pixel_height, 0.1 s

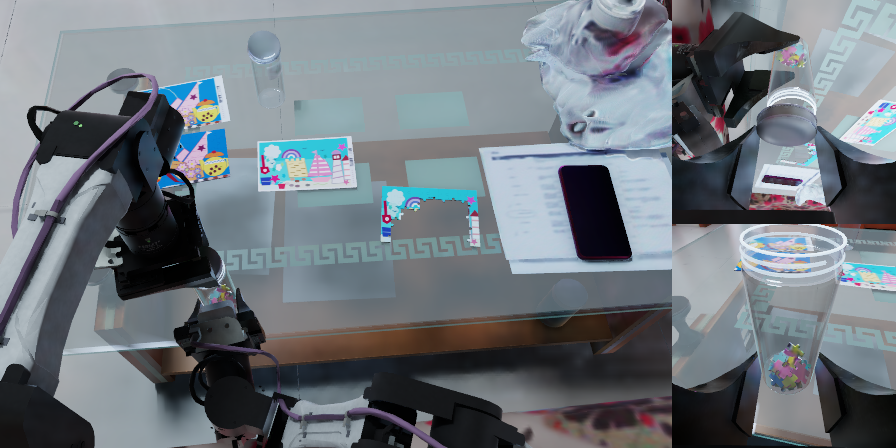R -172 767 306, -25 -5 97, 97 -1 25, 50. L -172 647 307, 0 100 -2, -30 2 95, 53. Camera 794, -1 87 49, 100 1 0

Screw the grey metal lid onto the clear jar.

R219300027500500500458 L203261143501500500459
